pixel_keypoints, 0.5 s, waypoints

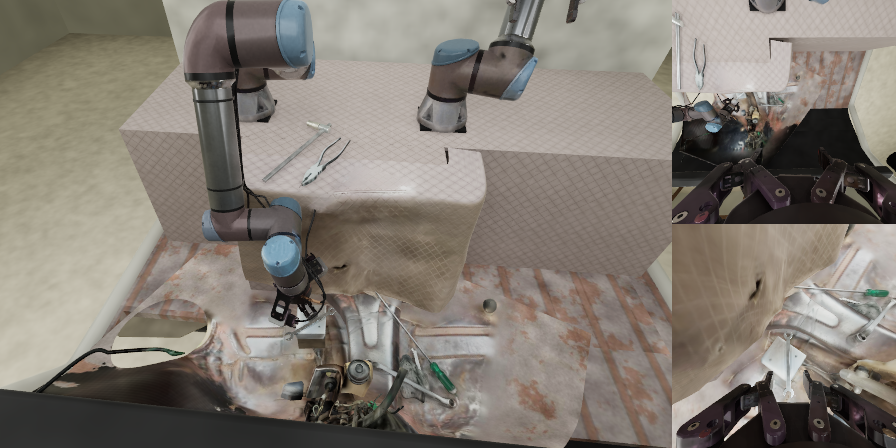R -86 229 1062, 10 55 83, 56 66 -50, 49. L 348 -340 658, -3 95 30, 99 6 -10, 87. Camera 1113, 0 -71 -70

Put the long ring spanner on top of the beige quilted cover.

R461598502462609504476642500 L730097412733187440691185421
